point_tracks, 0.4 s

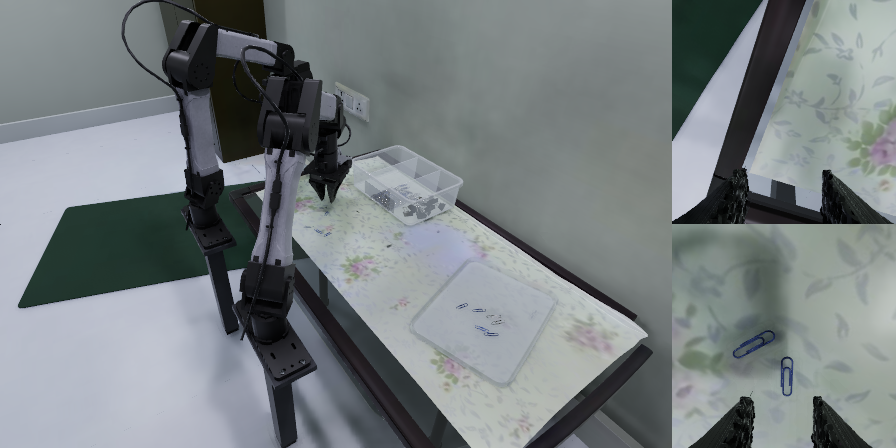R -23 -72 1077, 1 78 63, 90 27 -35, 28. L -148 -222 1150, -1 81 59, 78 37 -50, 36. Camera 631, 0 -80 -59
0: (326.3, 157.2, 1.002)
1: (319.4, 194.7, 1.086)
2: (335.5, 199.2, 1.069)
10: (280.9, 104.6, 1.079)
11: (291.1, 148.8, 1.136)
12: (277.1, 143.4, 1.164)

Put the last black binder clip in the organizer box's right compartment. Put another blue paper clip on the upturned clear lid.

0: (326.5, 170.0, 1.022)
1: (319.1, 207.0, 1.102)
2: (335.1, 211.6, 1.084)
